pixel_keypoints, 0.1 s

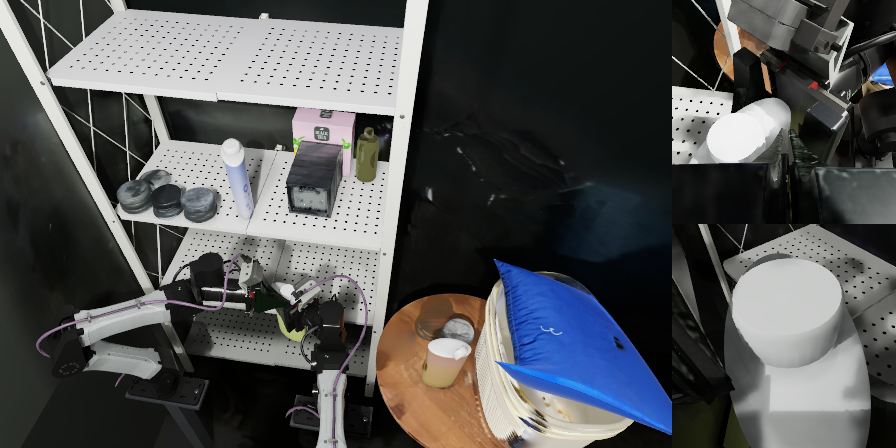R -131 209 1205, -72 -48 51, 70 -51 50, 48. L -126 192 1124, 99 8 8, 0 74 -67, 0. Camera 1234, 0 -68 -73

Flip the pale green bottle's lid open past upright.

R482658500447622509454614491 L401611501450621502450611502
